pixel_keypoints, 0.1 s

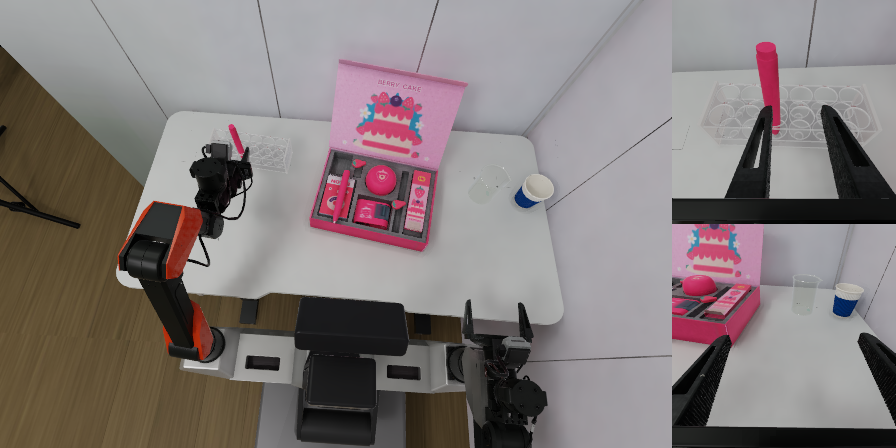R 341 179 754, 7 -94 35, 100 4 -8, 100. L -253 -190 910, 10 -82 57, 99 11 -2, 37. Camera 907, 2 -39 -92

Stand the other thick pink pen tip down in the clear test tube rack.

L399449476422401484404397485
